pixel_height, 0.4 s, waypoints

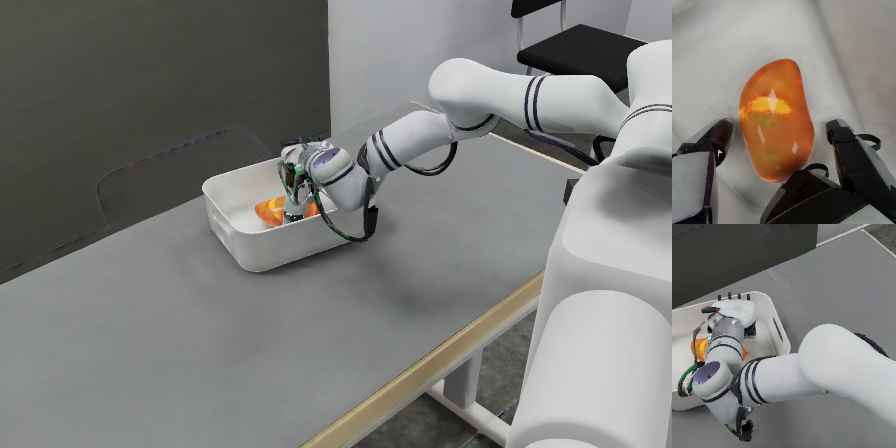R -73 772 1178, -8 99 8, -3 -8 100, 87, tips 38 11 150, 40 126 158, 11 69 89, -8 71 85, -27 74 81. Camera 802, 0 56 83, 100 -1 0

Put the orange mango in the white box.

R293210030500500500507t500499500i500500500
